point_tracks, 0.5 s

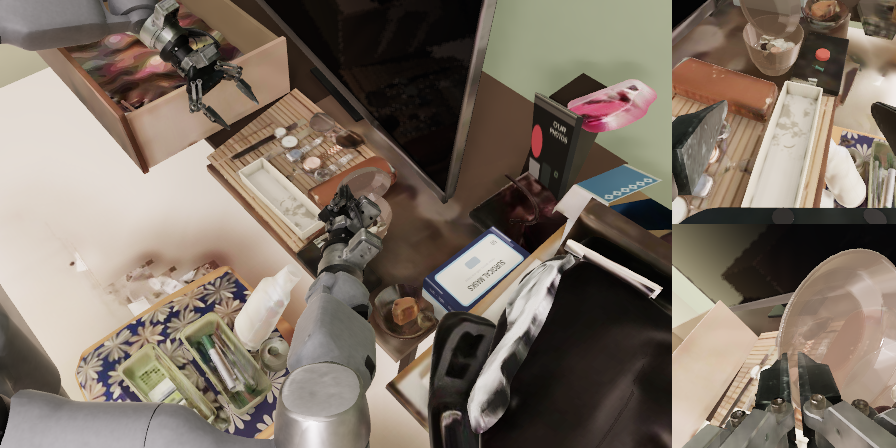R 16 -72 1141, 4 -66 75, 83 44 35, 8. L -186 -218 1180, 71 70 11, -57 65 -50, 88. Camera 1037, 0 -60 -80
0: (342.7, 228.3, 1.051)
1: (338.5, 183.6, 1.136)
2: (350.4, 190.3, 1.146)
10: (198.8, 71.6, 1.167)
11: (225.1, 130.5, 1.153)
12: (259.8, 100.2, 1.207)

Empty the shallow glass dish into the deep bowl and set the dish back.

0: (342.2, 227.5, 1.051)
1: (339.7, 183.5, 1.137)
2: (348.2, 188.3, 1.144)
10: (198.7, 71.6, 1.168)
11: (224.9, 130.6, 1.153)
12: (259.9, 100.1, 1.207)
